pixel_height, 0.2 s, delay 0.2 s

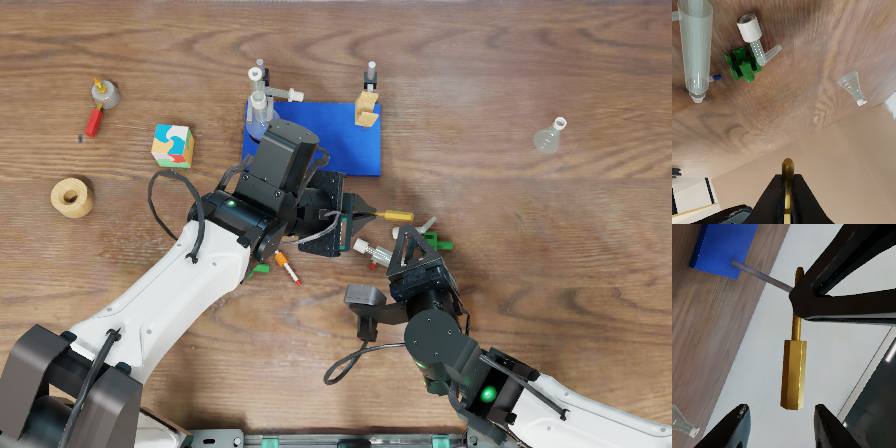R 102 734 233, -16 25 96, -39 -90 17, 32. L 48 748 272, 73 65 22, 8 -40 91, 5. Camera 906, 1 95 32, 100 -1 0

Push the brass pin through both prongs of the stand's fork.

R409239174500498502499 L368213158500500500495
